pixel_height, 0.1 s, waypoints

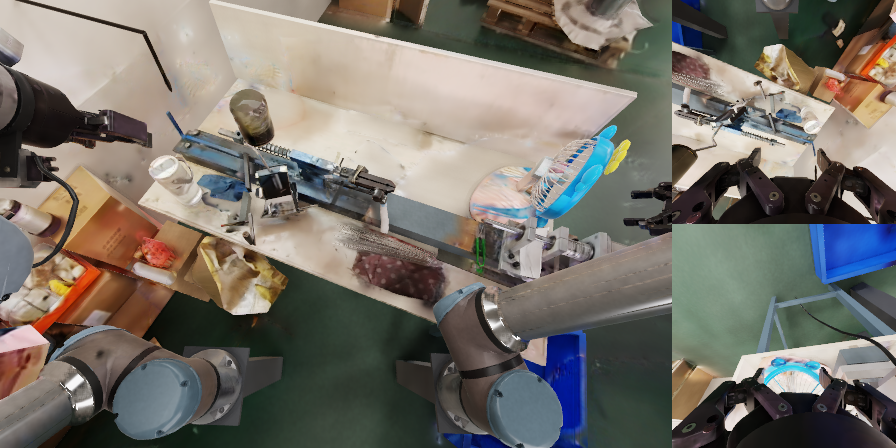R 742 637 333, -56 73 39, -56 0 -83, 88. L -350 347 308, 1 89 46, -100 0 2, 88. Camera 752, -1 91 42, 100 1 0

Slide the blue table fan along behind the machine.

R618209104498499498500
